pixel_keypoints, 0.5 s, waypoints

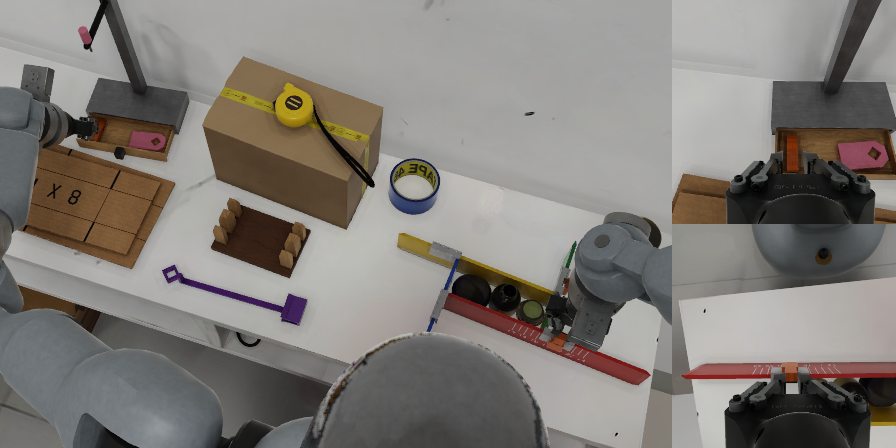R 350 176 1261, 0 44 90, -91 -37 18, 14. L -450 -178 1487, 10 -9 99, 98 16 -9, 24. Camera 1300, 0 -44 -90

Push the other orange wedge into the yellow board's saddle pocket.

R743634505729677506717670504 L228353500269358500244353500
